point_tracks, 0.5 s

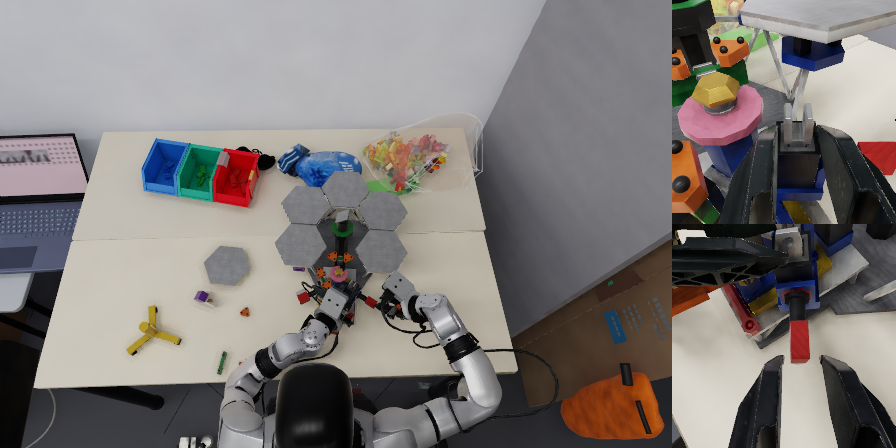R 108 188 1025, -65 5 76, 56 -64 52, 21. L 33 156 1031, 52 -59 62, 84 49 -24, 21. Camera 1102, 1 -47 -88
0: (421.1, 307.0, 0.934)
1: (376.7, 308.6, 1.014)
2: (385.4, 296.0, 1.036)
10: (322.9, 325.6, 0.957)
11: (357.1, 293.4, 1.026)
12: (342.5, 284.3, 1.035)

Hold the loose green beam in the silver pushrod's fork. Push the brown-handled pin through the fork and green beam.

0: (414.5, 314.5, 0.912)
1: (366.4, 310.8, 0.985)
2: (376.7, 297.1, 1.009)
10: (317.7, 334.9, 0.937)
11: (353.1, 301.3, 1.005)
12: (338.4, 292.1, 1.015)
